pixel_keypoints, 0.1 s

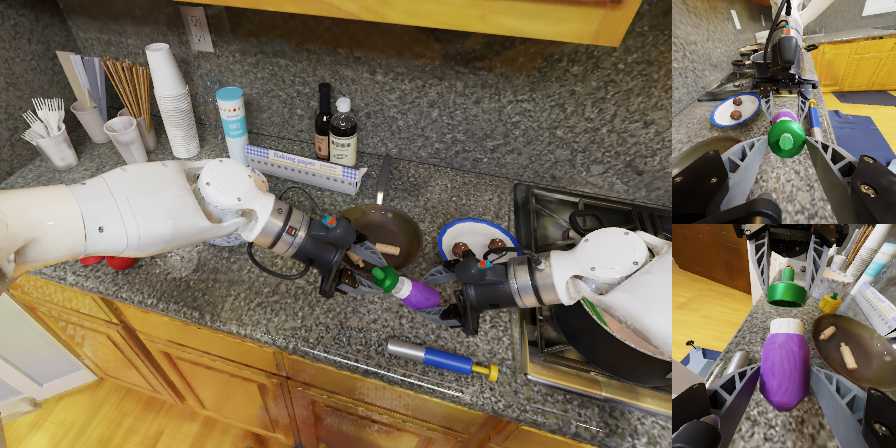R 152 131 691, -77 25 59, 18 -80 57, 50. L 72 91 660, 83 46 30, -22 78 -59, 45. Camera 668, 0 -69 -72

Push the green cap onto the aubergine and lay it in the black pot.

R651593500583619517584597482 L486533502544587522546571482
